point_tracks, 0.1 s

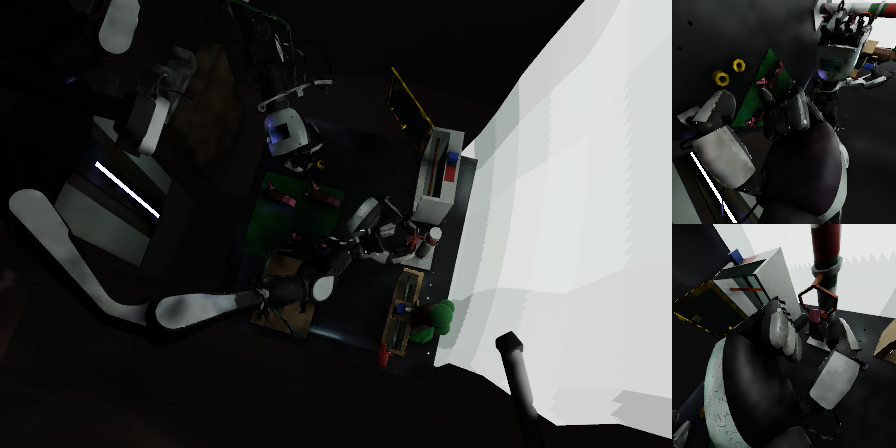R 156 36 1104, 88 33 33, -25 93 -25, 30, tips 19 100 73, 20 45 78, 16 74 8, 35 72 0, 52 73 -14. L -69 -164 1183, 0 36 93, 24 90 -35, 39, tips 33 -101 70, 30 -35 71, 21 -72 11, 36 -69 -3, 50 -67 -14. Camera 1162, 0 -26 -97
0: (360.6, 222.2, 1.064)
1: (412.9, 230.1, 1.111)
2: (407.7, 252.5, 1.098)
3: (0.019, 0.100, 0.073)
4: (0.020, 0.045, 0.078)
5: (0.016, 0.074, 0.008)
6: (0.035, 0.072, 0.000)
7: (0.052, 0.073, -0.014)
10: (302.1, 121.9, 1.071)
11: (308.3, 162.4, 1.173)
12: (302.6, 139.8, 1.194)
13: (0.033, -0.101, 0.070)
14: (0.030, -0.035, 0.071)
15: (0.021, -0.072, 0.011)
16: (0.036, -0.069, -0.003)
17: (0.050, -0.067, -0.014)

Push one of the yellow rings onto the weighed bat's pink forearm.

0: (360.3, 222.7, 1.066)
1: (412.7, 229.4, 1.113)
2: (406.7, 254.7, 1.099)
4: (0.020, 0.046, 0.077)
10: (304.6, 123.7, 1.076)
11: (309.6, 161.4, 1.181)
12: (306.8, 138.9, 1.199)
